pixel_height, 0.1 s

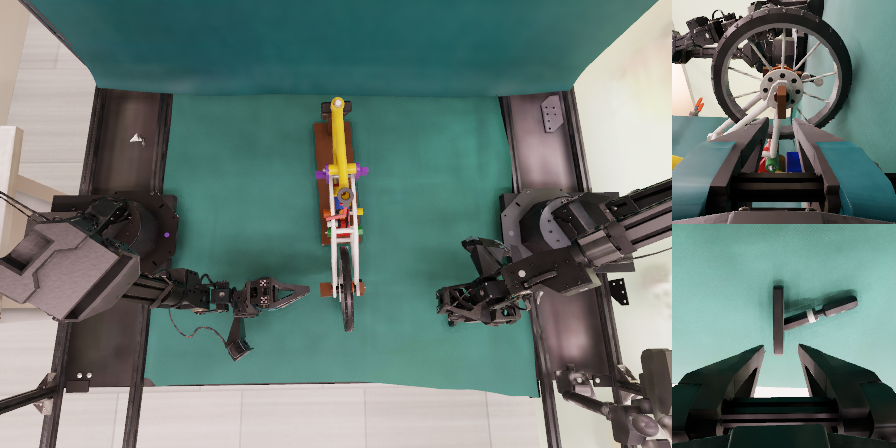R 273 748 -32, -12 94 -32, 99 8 -14, 29. L -52 707 21, 100 1 7, -1 100 -4, 20. Camera 793, 2 97 22, 100 -2 0

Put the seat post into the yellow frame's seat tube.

R457318038500500500500 L304291086500500500501
